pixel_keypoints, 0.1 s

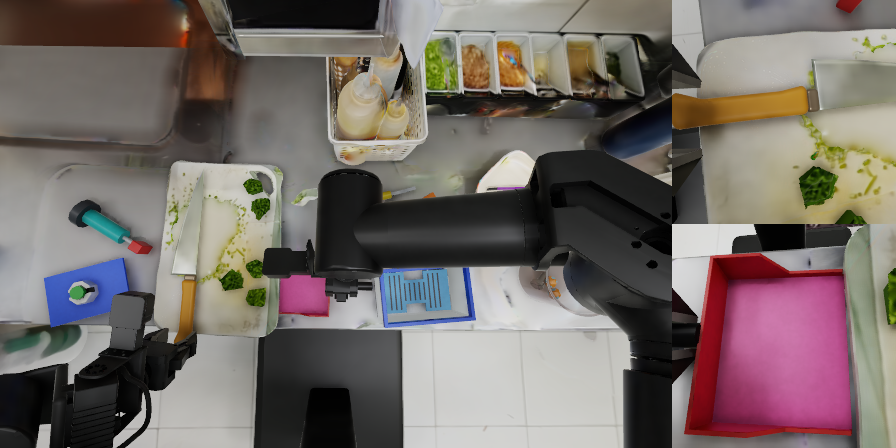R 11 123 663, 1 39 92, 3 -92 39, 18. L -296 214 616, 1 -6 100, 99 12 -1, 47. Camera 707, 1 -14 -99

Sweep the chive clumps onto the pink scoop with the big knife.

R506568500505598505506584495 L303704497360661497322654497
